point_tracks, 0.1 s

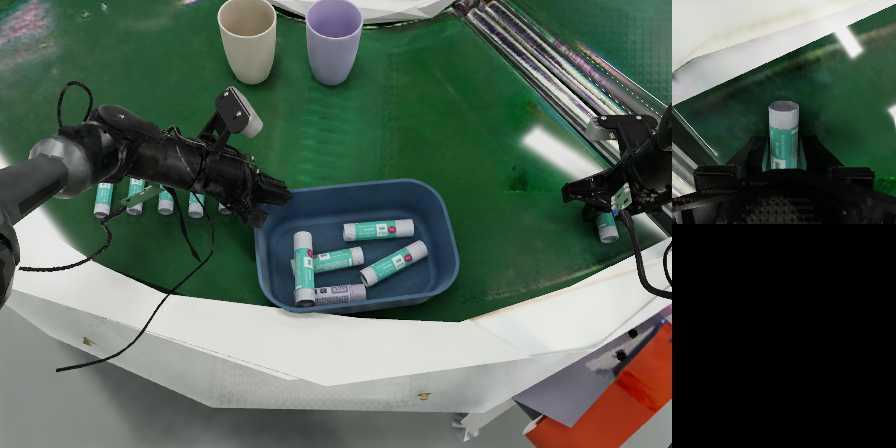R 367 -16 838, -6 39 92, -100 1 -7, 27. L -73 -40 770, 75 20 63, -41 -61 68, 3. Camera 730, 6 -47 -88
0: (652.9, 171.1, 0.727)
1: (623.1, 212.0, 0.839)
2: (589.2, 212.4, 0.836)
10: (191.1, 167.6, 0.694)
11: (274.1, 186.9, 0.778)
12: (280.6, 197.6, 0.762)

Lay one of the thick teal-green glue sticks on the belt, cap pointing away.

0: (653.0, 170.8, 0.726)
1: (626.3, 211.3, 0.839)
2: (585.4, 211.5, 0.835)
10: (191.0, 167.6, 0.694)
11: (274.5, 187.6, 0.777)
12: (280.1, 196.7, 0.763)
